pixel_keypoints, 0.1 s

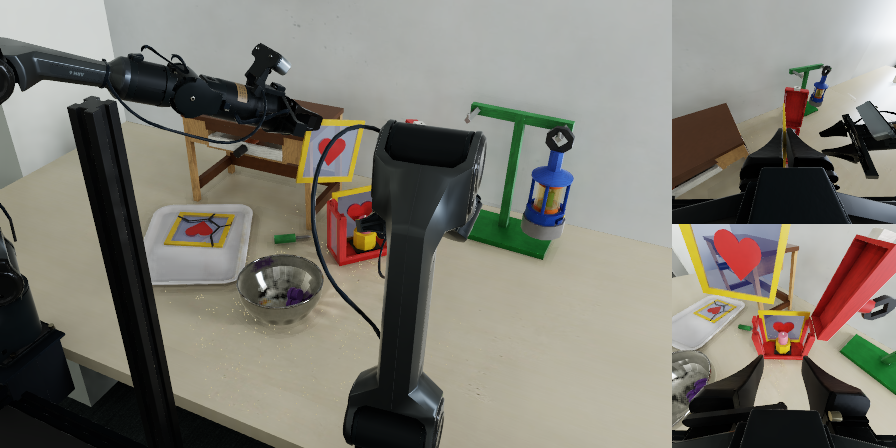R 90 -13 1067, -30 1 95, 94 -18 30, 49. L -38 -167 1052, 79 10 61, 51 45 -73, 4. Camera 706, 0 -84 -54

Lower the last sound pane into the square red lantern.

R585485500534495499574483501 L430344511501356499496349496
